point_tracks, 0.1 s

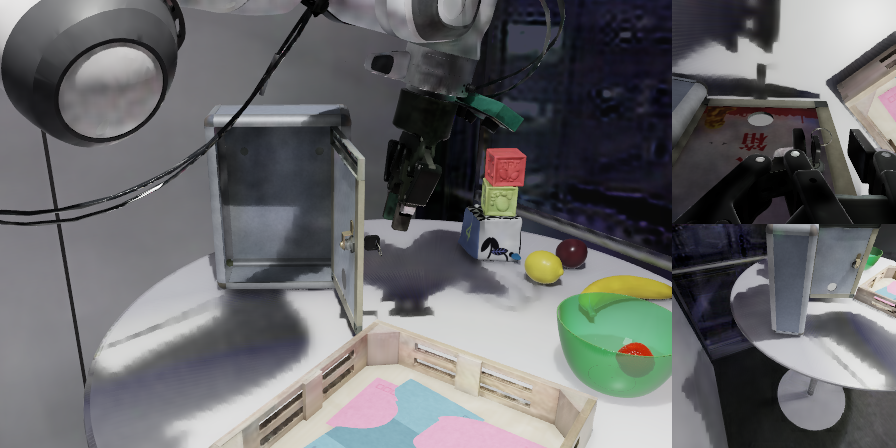R 80 -10 832, -23 92 30, 21 35 -91, 37. Camera 473, 0 -93 -37
0: (421.4, 128.4, 0.796)
1: (390.1, 209.3, 0.858)
2: (403.0, 224.0, 0.807)

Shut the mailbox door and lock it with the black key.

0: (414.3, 138.9, 0.799)
1: (383.6, 218.5, 0.862)
2: (396.0, 233.8, 0.810)
